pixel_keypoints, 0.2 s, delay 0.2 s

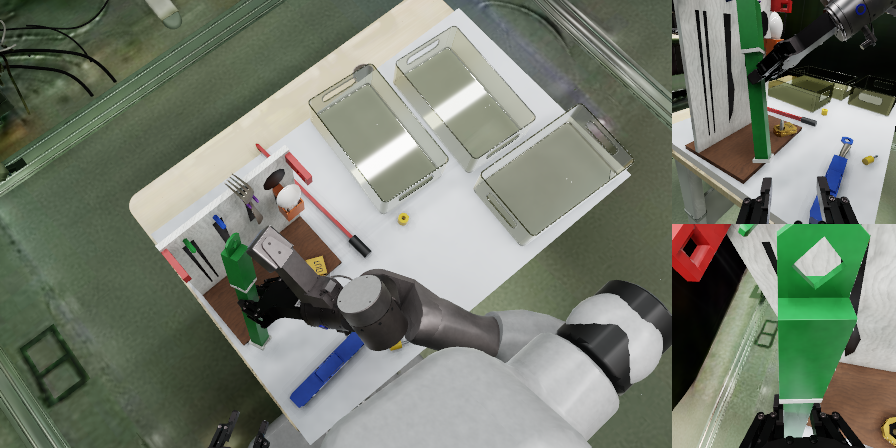R -135 117 1037, -72 1 69, 50 -68 54, 23. L -138 316 1027, 33 -87 36, 94 26 -22, 42. Camera 1206, 0 -31 -95

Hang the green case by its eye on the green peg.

R449632512396610517403594501 L383888500433810500394788501
